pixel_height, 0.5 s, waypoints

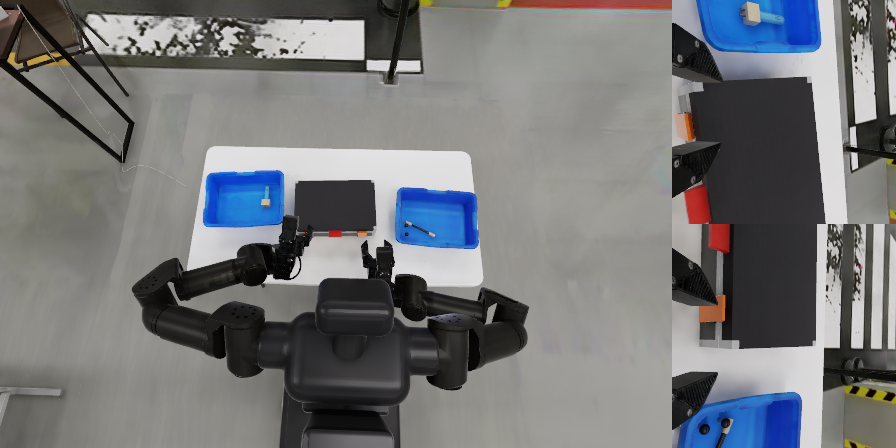R 138 1177 317, -1 58 81, 100 -1 2, 60. L -133 1158 373, 11 71 69, 99 0 -16, 55. Camera 1330, 0 95 32, 100 0 0

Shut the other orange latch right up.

R375244155500500501501 L297228184501500499505
